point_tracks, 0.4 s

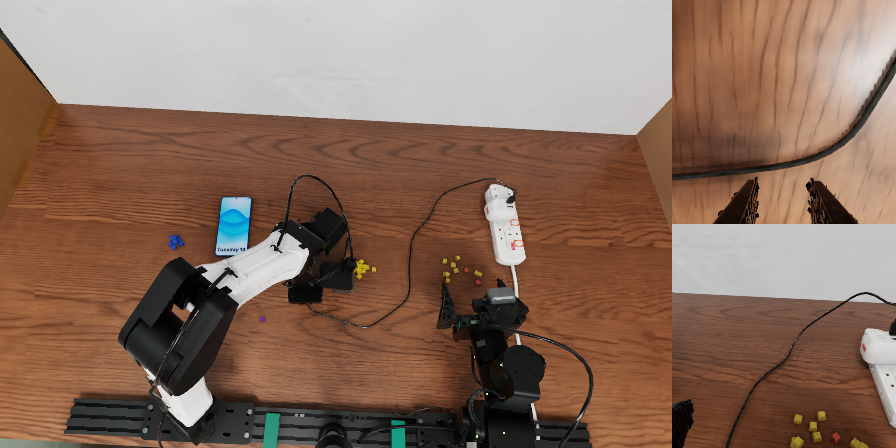R 250 114 751, -5 -82 56, 100 -6 0, 95. L -60 139 875, 0 44 90, 3 90 -44, 20. Camera 884, 2 -46 -89
0: (489.7, 351.9, 0.683)
1: (441.3, 288.3, 0.751)
2: (503.9, 284.5, 0.751)
10: (304.1, 270.5, 0.767)
11: (307.8, 298.5, 0.866)
12: (307.8, 280.2, 0.884)

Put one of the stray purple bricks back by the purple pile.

10: (251.8, 298.9, 0.732)
11: (259.7, 321.1, 0.835)
12: (267.6, 302.1, 0.850)
